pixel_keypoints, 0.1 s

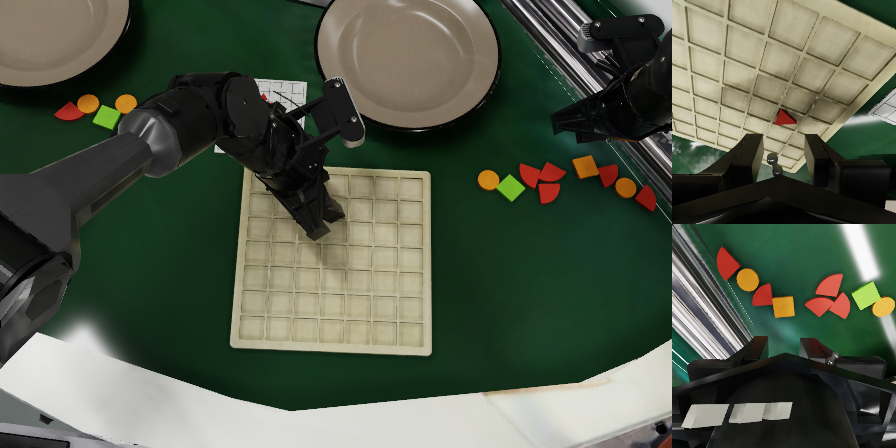R 303 -105 898, -4 18 98, -99 13 -6, 29. L -14 -35 887, 44 32 84, -31 -82 48, 35. Camera 865, 5 -36 -93

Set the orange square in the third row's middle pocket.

R806291517785352514741369511 L423390501468429503492482497
